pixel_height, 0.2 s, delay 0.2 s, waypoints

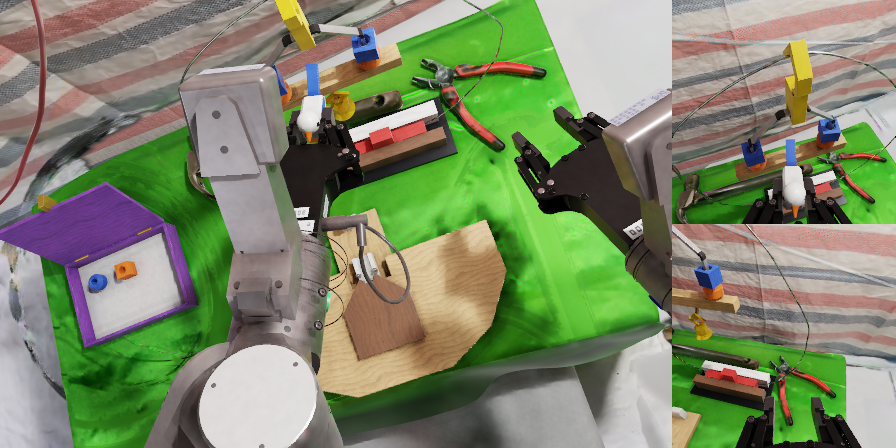R 76 508 155, -45 47 76, 86 2 50, 34. L -119 436 155, -3 53 85, 100 2 3, 18. Camera 713, -22 96 15, 98 22 0

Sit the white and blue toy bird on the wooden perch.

R546134205500501500501 L325088277503478499482
